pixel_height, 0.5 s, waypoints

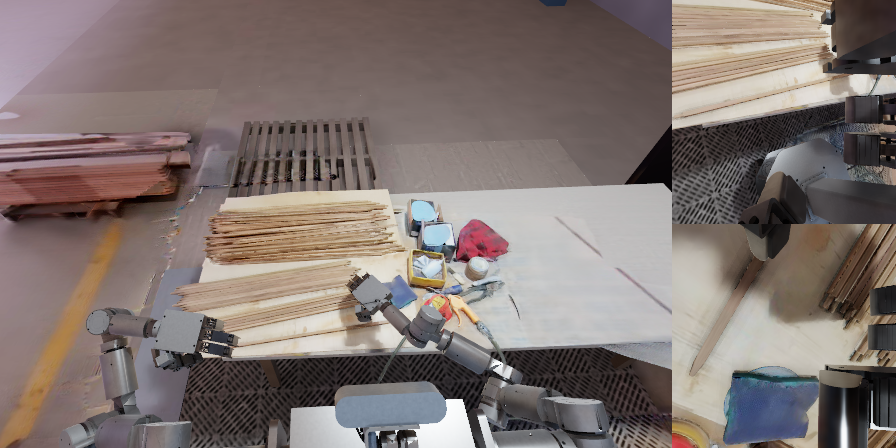R 96 1161 655, 7 100 7, 11 6 -99, 83, tips -59 -47 147, -84 -141 146, -59 -159 143, -5 -90 65. L -341 945 390, 9 100 3, 95 -9 31, 45, tips -57 82 129, -63 133 123, -41 159 128, -11 105 33. Camera 1239, -1 74 67, 100 1 0

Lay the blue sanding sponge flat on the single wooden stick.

R390287088498499493540t499515504i485478501m486477500r500500499 L213352294500500500503t500501499i500500500m500500500r500500500
